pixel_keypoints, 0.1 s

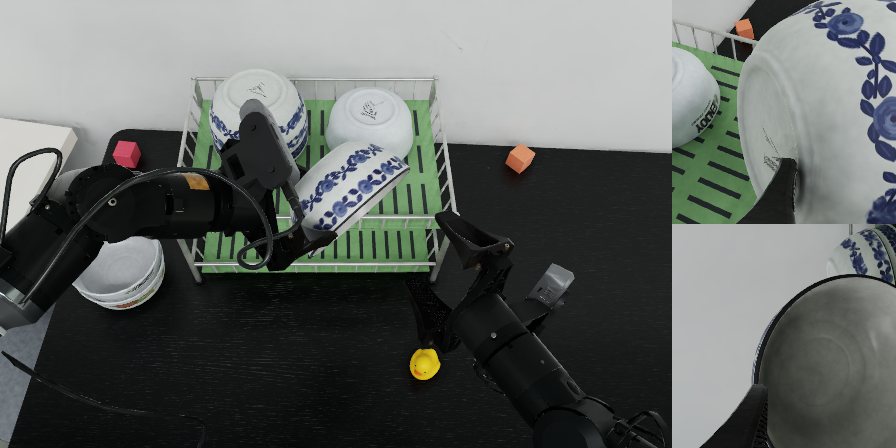R 105 35 599, -48 -69 54, -22 70 68, 99. L -28 -19 589, 71 0 70, 39 83 -40, 79. Camera 859, 1 -52 -85

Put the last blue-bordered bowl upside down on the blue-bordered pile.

R656669510602487546559619506 L362430490470460522445373477
